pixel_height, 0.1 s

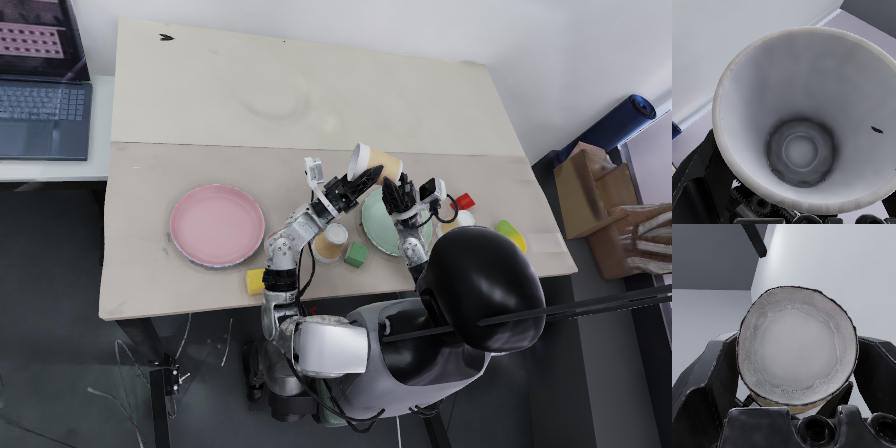R 256 542 420, -63 -76 18, 10 15 98, 56. L 233 543 424, 63 -56 54, -7 -73 -68, 63. Camera 806, 26 85 46, 96 -29 0

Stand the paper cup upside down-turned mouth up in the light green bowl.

R385170264500500500514 L373167262500500500498
